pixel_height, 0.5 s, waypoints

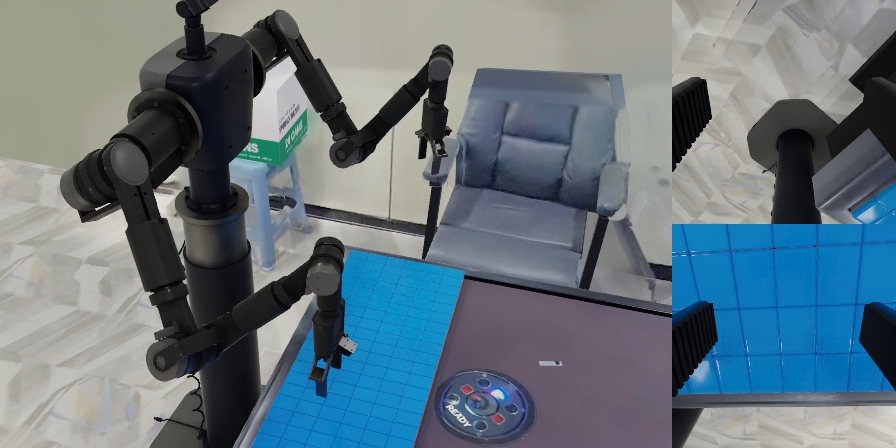R -14 1176 1151, -1 100 2, -35 2 -94, 74. L 260 1121 1928, -4 100 3, 35 4 -94, 75. Camera 1293, 0 56 83, 100 0 0

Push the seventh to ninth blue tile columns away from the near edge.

R352331119502492490500 L429166172
